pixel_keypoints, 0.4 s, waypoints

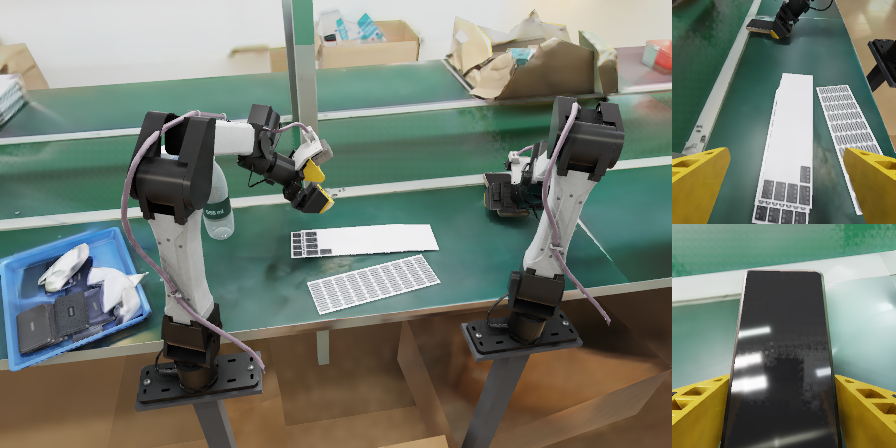R 436 -61 1204, -4 9 100, 100 -1 4, 77. L -27 -74 1019, 80 34 49, 21 61 -76, 93. Camera 754, 0 -77 -64

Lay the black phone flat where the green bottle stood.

R694460501658472503693473498 L440415500493472497483426502
